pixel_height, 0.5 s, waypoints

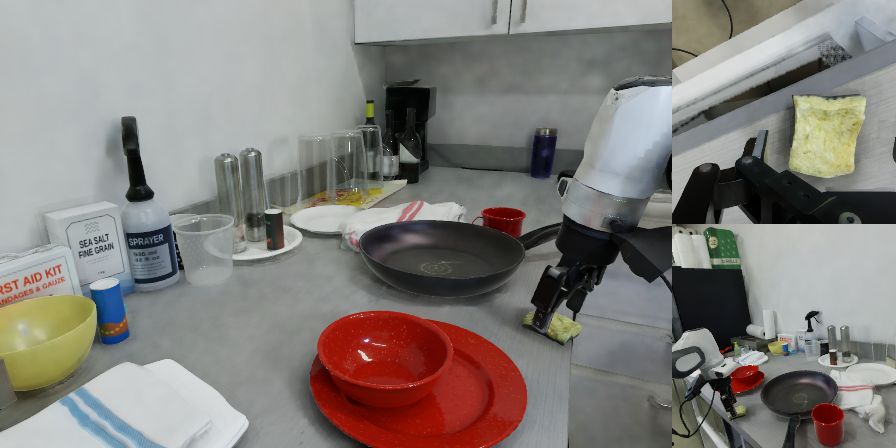R 316 343 570, -12 98 15, -81 -1 -58, 85. Camera 367, -1 31 95, 100 2 0

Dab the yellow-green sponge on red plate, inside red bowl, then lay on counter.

R553321019501499499500
